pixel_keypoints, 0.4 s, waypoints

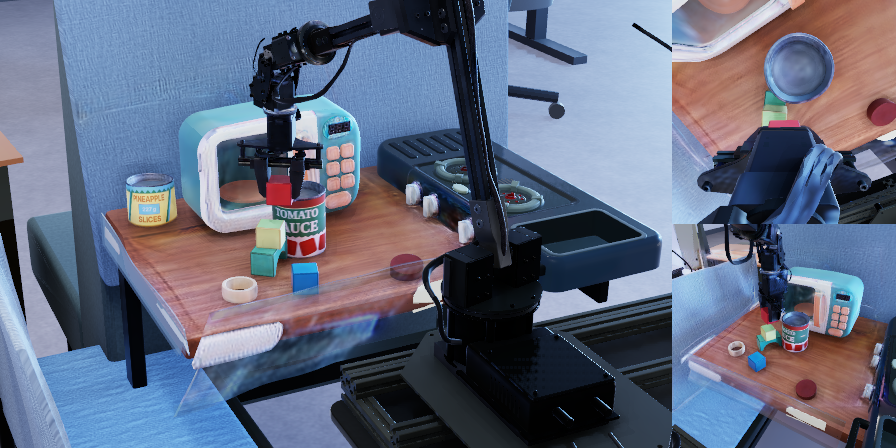R -67 -47 1415, -1 92 40, 100 4 -7, 30. Camera 638, 0 -91 -40

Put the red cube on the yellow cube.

R435315501421454503452457501
